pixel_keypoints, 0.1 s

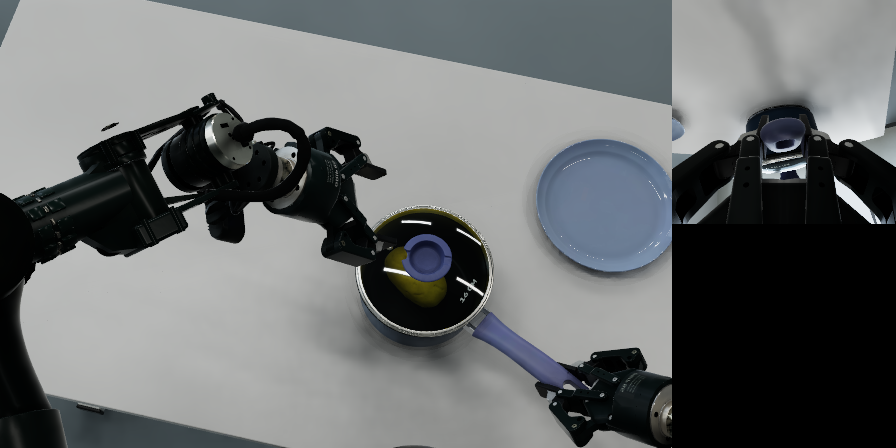R 261 188 1086, -55 -7 83, -68 61 -40, 31. L 55 -17 1025, 66 18 72, -11 -94 34, 81. Camera 1182, 0 -34 -94

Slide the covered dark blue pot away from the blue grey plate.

R771763499695719493685737504 L476444500543414501554544499
